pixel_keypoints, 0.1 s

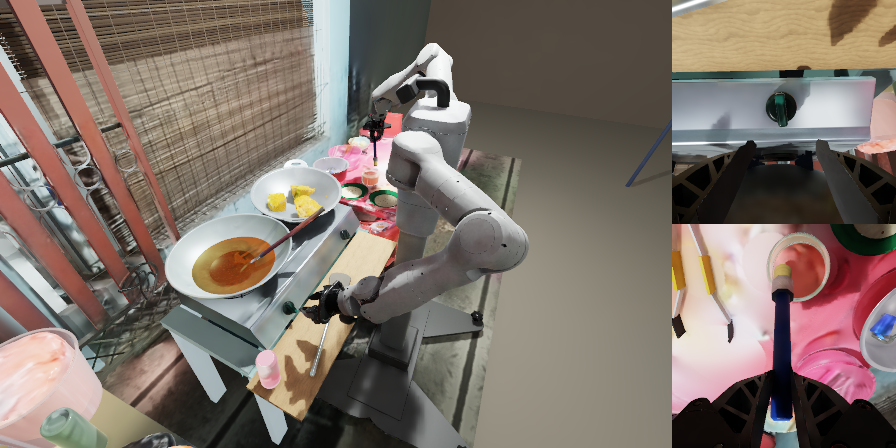R 212 -454 1668, -2 52 85, -99 10 -8, 15. L -88 244 934, -73 21 65, -47 54 -70, 56. Camera 1103, 0 -78 -62

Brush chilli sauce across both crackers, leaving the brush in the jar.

R548359484546387481543388482 L500616500466630504477608497
